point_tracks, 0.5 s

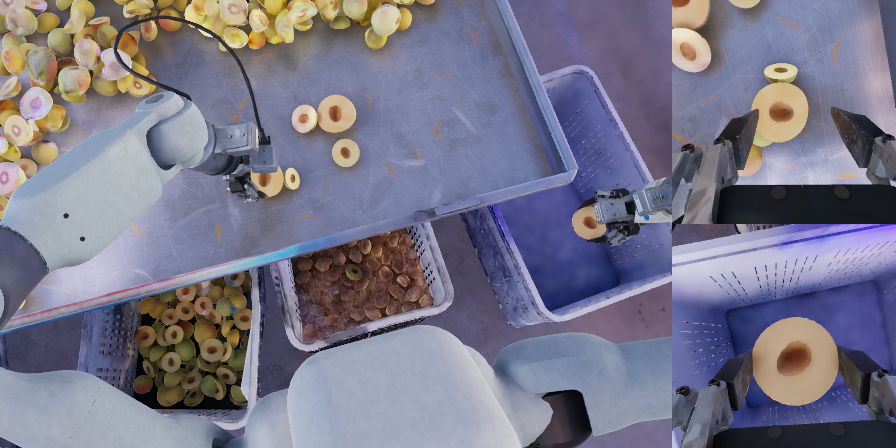R 522 0 1140, -31 22 93, -18 -97 17, 68. L -135 -85 1011, 29 13 95, 8 98 -16, 65. Camera 1438, 0 -27 -96
0: (632.2, 210.2, 1.029)
1: (591.3, 244.6, 1.133)
2: (580.3, 203.9, 1.148)
10: (232.8, 163.0, 0.897)
11: (264.7, 200.8, 1.004)
12: (262.1, 156.0, 1.017)

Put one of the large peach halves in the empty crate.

0: (610.1, 221.1, 1.103)
1: (576.6, 250.1, 1.212)
2: (565.2, 213.2, 1.223)
10: (245.3, 134.5, 0.912)
11: (277.4, 173.8, 1.018)
12: (272.5, 130.1, 1.032)
